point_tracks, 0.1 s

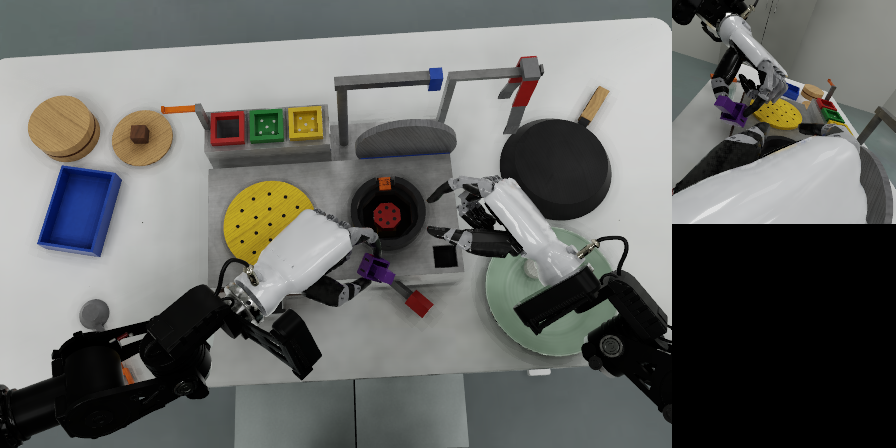R 112 -11 727, -98 -1 21, 0 -100 -4, 27, tips -1 125 193, 0 171 211, -15 120 159, -37 126 154, -58 132 150. L 45 54 755, 78 22 59, 36 -93 -12, 27, tips 6 105 200, 7 166 213, 18 115 159, 40 119 155, 62 123 151. Camera 866, -3 -30 -95
0: (537.2, 215.5, 0.702)
1: (430.7, 234.5, 0.728)
2: (430.9, 194.9, 0.726)
3: (-0.001, 0.125, 0.193)
4: (0.000, 0.171, 0.211)
5: (-0.015, 0.120, 0.159)
6: (-0.037, 0.126, 0.154)
7: (-0.058, 0.132, 0.150)
10: (292.5, 248.9, 0.685)
11: (379.5, 250.5, 0.753)
12: (365.7, 285.6, 0.758)
13: (0.006, 0.105, 0.200)
14: (0.007, 0.166, 0.213)
15: (0.018, 0.115, 0.159)
16: (0.040, 0.119, 0.155)
17: (0.062, 0.123, 0.151)

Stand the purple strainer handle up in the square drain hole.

0: (518.5, 221.5, 0.715)
1: (413.7, 241.4, 0.732)
2: (414.9, 196.4, 0.730)
10: (279.6, 232.5, 0.705)
11: (373.5, 230.4, 0.753)
12: (371.7, 246.6, 0.755)
